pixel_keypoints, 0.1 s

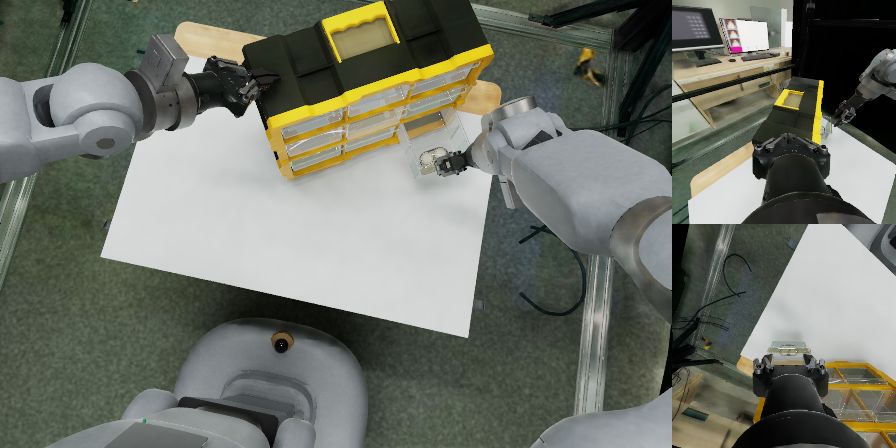R 232 -123 918, -8 -5 100, -94 34 -6, 73. L -96 -234 749, 61 -36 71, 62 78 -14, 5. Camera 1014, 1 -18 -98

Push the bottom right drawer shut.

R645441516642419512596444511 L381303507443294509436280508
